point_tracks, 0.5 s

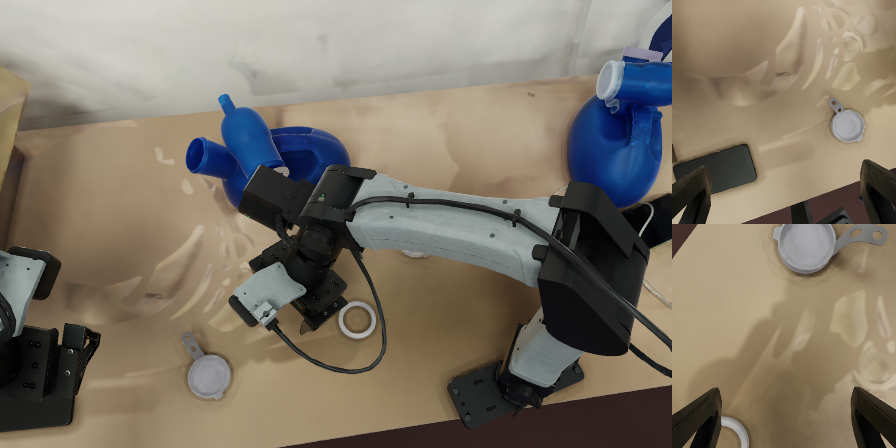R -68 115 716, -33 64 69, -71 -66 27, 78. L -305 118 551, 4 -3 100, 99 16 -4, 88. Camera 803, 3 -42 -91
0: (312.9, 255.0, 0.633)
1: (311.2, 332.1, 0.703)
2: (263.2, 282.8, 0.729)
10: (-36.1, 369.1, 0.431)
11: (98.9, 342.8, 0.549)
12: (1.2, 326.0, 0.553)

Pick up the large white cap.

0: (261.4, 283.9, 0.645)
1: (277.2, 350.5, 0.724)
2: (224.8, 307.8, 0.746)
10: (-36.1, 369.1, 0.431)
11: (99.2, 342.9, 0.549)
12: (0.9, 326.0, 0.553)
